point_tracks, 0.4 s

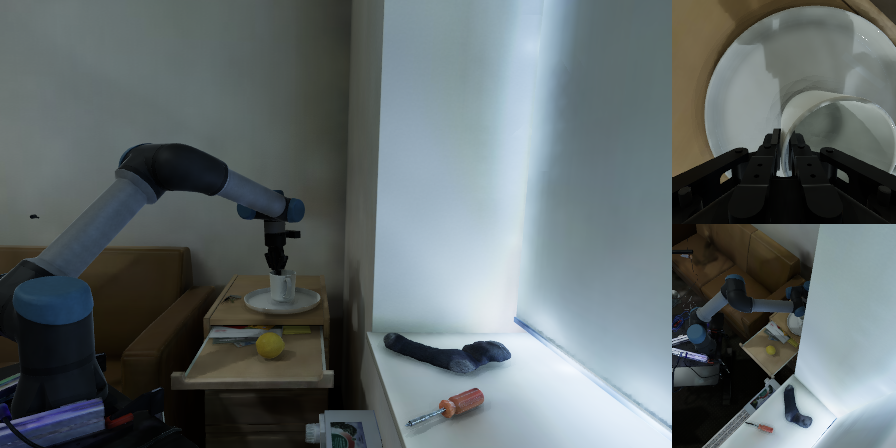R -211 184 1513, 3 100 7, 62 4 -78, 6. Camera 670, 2 -99 -13
0: (275.5, 242.0, 1.504)
1: (275.0, 275.0, 1.523)
2: (278.8, 276.0, 1.503)

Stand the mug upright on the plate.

0: (275.3, 243.3, 1.505)
1: (275.3, 276.4, 1.521)
2: (278.1, 277.1, 1.506)
